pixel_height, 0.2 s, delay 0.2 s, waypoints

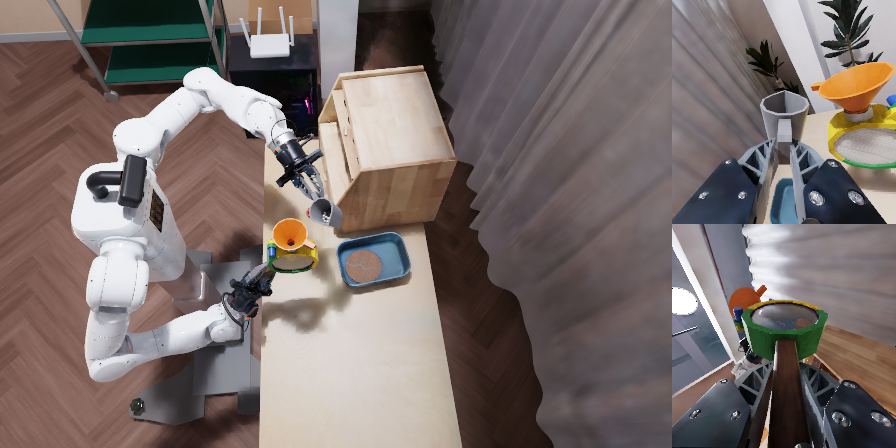R -187 1180 470, 62 -62 48, 68 73 7, 24. L -41 978 592, 54 29 -79, -80 48 -37, 14. Camera 1431, 1 89 46, 100 -1 0

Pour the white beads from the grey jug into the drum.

R269267251499500501476 L306198509512520476486
